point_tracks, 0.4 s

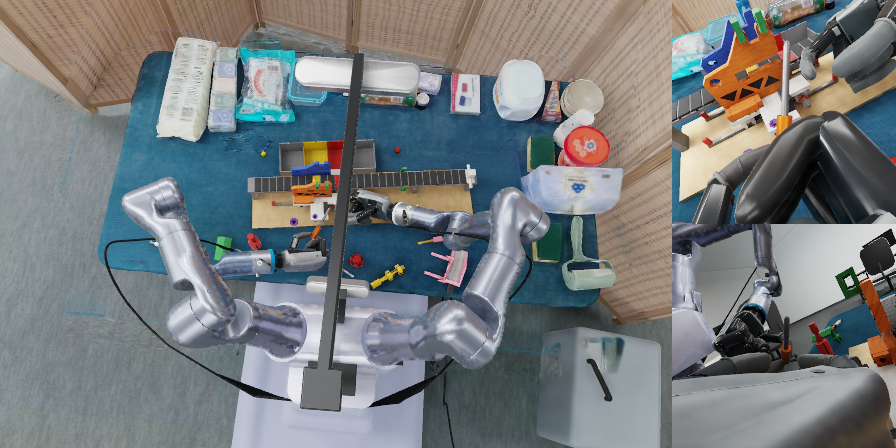R 8 -18 1234, -92 31 -24, -38 -60 70, 26, tips -11 99 118, -23 128 134, -28 81 85, -45 82 78, -63 85 73. L -56 30 1244, 18 -62 76, 90 41 12, 12, tips -6 95 114, 14 112 143, 16 84 79, 34 89 74, 51 87 66. Camera 1304, 0 -29 -96
0: (381.1, 203.4, 1.263)
1: (342.8, 222.5, 1.218)
2: (335.9, 212.0, 1.250)
3: (-0.011, 0.099, 0.118)
4: (-0.023, 0.128, 0.134)
5: (-0.028, 0.081, 0.085)
6: (-0.045, 0.082, 0.078)
7: (-0.063, 0.085, 0.073)
10: (303.6, 267.3, 1.153)
11: (319.9, 237.9, 1.246)
12: (308.8, 232.9, 1.242)
13: (-0.006, 0.095, 0.114)
14: (0.014, 0.112, 0.143)
15: (0.016, 0.084, 0.079)
16: (0.034, 0.089, 0.074)
17: (0.051, 0.087, 0.066)

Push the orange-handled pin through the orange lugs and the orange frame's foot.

0: (375.1, 205.1, 1.263)
1: (336.5, 223.4, 1.215)
2: (329.9, 213.4, 1.247)
3: (-0.011, 0.100, 0.117)
10: (303.6, 267.1, 1.153)
11: (318.0, 236.7, 1.245)
12: (311.0, 233.5, 1.243)
14: (0.014, 0.113, 0.143)
